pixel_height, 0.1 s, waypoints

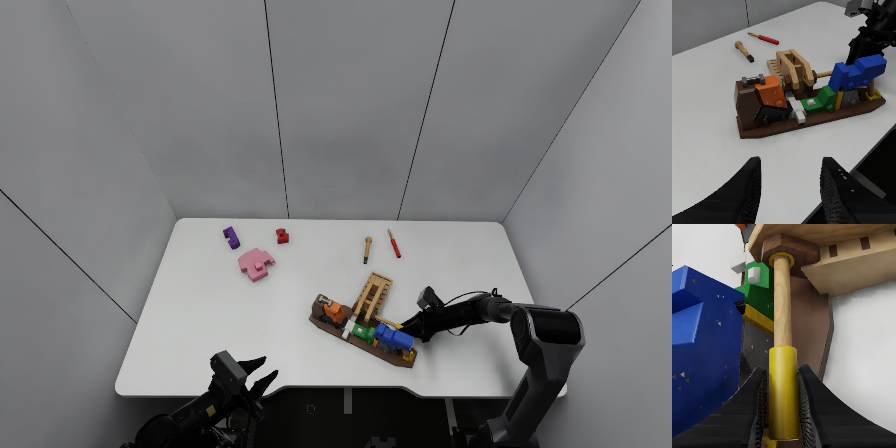R 209 912 379, -79 61 -1, 38 50 78, 14. L -126 753 225, 62 44 65, 73 0 -69, 31. Camera 970, 2 77 63, 100 -2 0

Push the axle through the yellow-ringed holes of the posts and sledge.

R403329059497500501486 L267368217500500501499
